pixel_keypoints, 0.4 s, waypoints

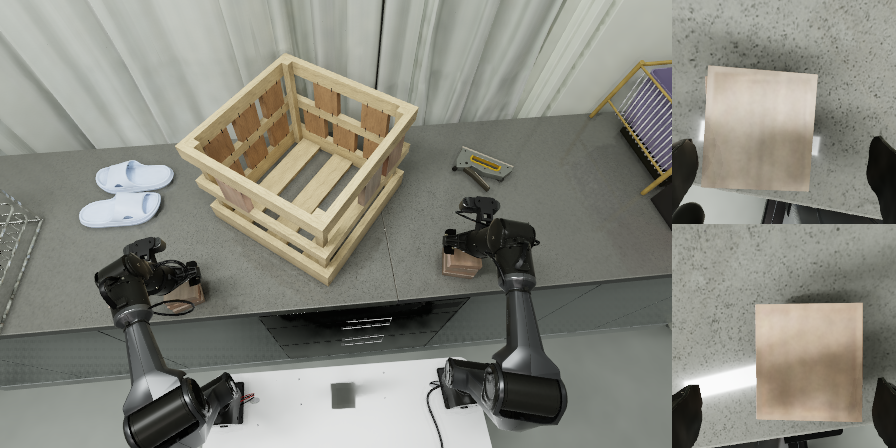R 312 52 840, -2 14 99, 99 10 0, 90. L -376 133 836, 0 17 99, 96 -26 4, 90. Camera 882, -2 -51 -86

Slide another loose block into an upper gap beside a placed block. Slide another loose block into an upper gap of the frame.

R653522516612529517655533510 L315581510363574511314591504
